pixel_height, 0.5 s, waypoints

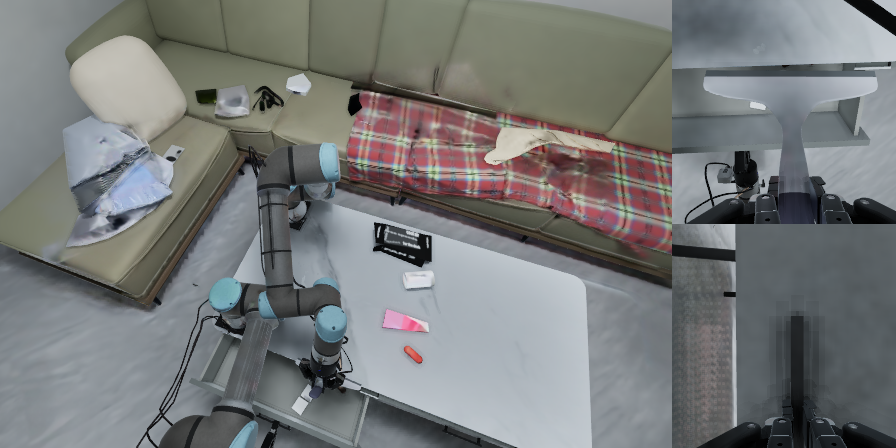R -225 1396 -78, 33 3 94, 1 -100 2, 11. L -50 1052 39, -13 90 -42, 93 -3 -36, 28. Camera 1453, 0 87 49, 100 0 0

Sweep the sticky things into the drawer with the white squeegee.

R276425057500500500489 L352381391512541484472
